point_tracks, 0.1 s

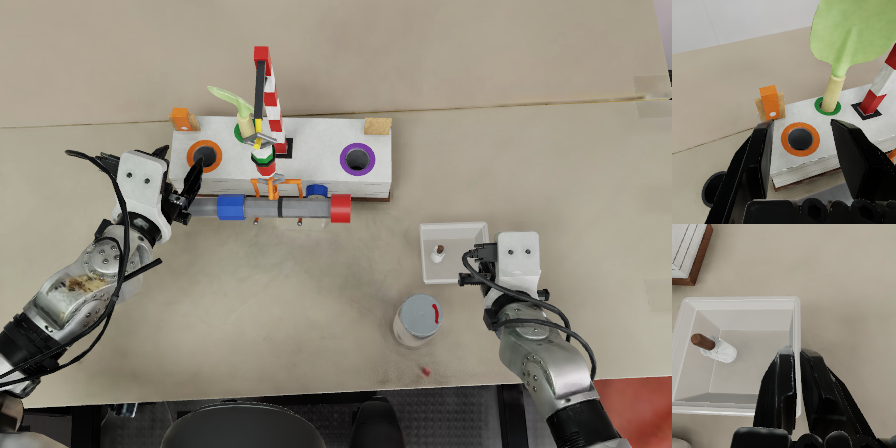R 200 42 907, -7 -53 85, 100 -1 8, 5. L -188 -80 837, 29 -75 60, 95 31 -7, 42. Camera 924, 0 -29 -96
0: (514.2, 314.2, 0.805)
1: (478.6, 256.1, 0.906)
2: (497.1, 255.8, 0.908)
10: (135.9, 232.7, 0.765)
11: (205.3, 166.2, 0.835)
12: (157.7, 150.9, 0.839)

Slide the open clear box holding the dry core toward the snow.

0: (514.3, 313.9, 0.805)
1: (480.6, 255.8, 0.906)
2: (495.5, 255.6, 0.907)
10: (144.9, 224.9, 0.769)
11: (203.1, 153.6, 0.841)
12: (153.9, 144.3, 0.843)
